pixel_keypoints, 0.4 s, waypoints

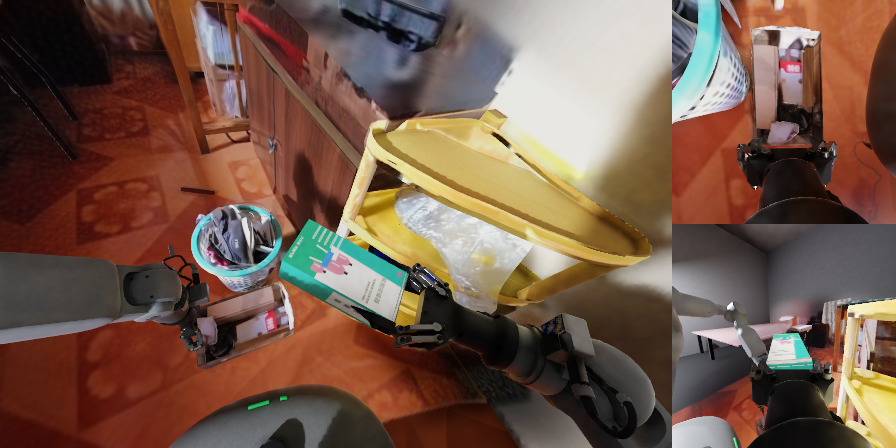R 44 87 353, -92 -36 17, 38 -68 62, 77. L -382 294 696, -13 57 81, 39 78 -48, 96. Camera 909, 18 -58 -79

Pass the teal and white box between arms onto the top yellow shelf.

R739589117608556116618471143 L351639507369688503363624508
